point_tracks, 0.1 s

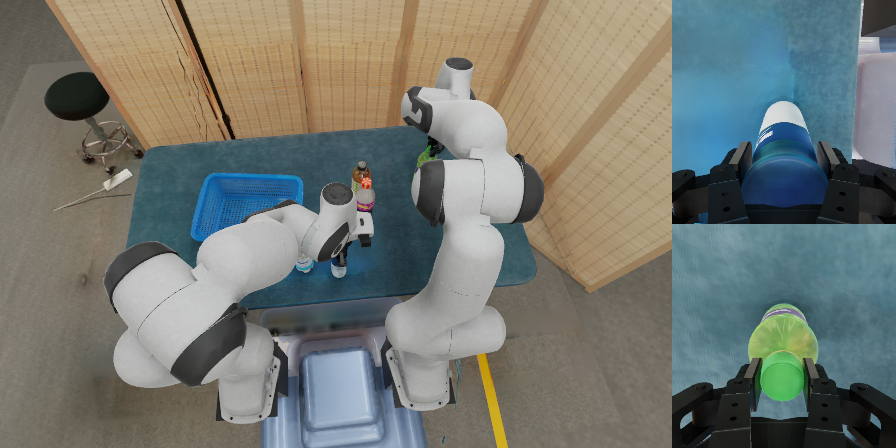R 317 -250 1226, 1 49 87, 5 87 -49, 28. L 14 90 1107, 3 48 88, 9 87 -48, 45. Camera 1162, -2 -48 -88
0: (440.0, 122.3, 1.121)
1: (430.3, 143.0, 1.238)
2: (432.8, 154.3, 1.214)
10: (339.9, 235.8, 1.002)
11: (341.7, 263.9, 1.092)
12: (339.8, 244.2, 1.123)

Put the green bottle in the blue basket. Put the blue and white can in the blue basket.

0: (441.3, 118.6, 1.106)
1: (432.1, 143.0, 1.216)
2: (433.1, 147.7, 1.207)
10: (338.4, 233.0, 0.991)
11: (339.1, 255.4, 1.090)
12: (338.4, 247.8, 1.102)
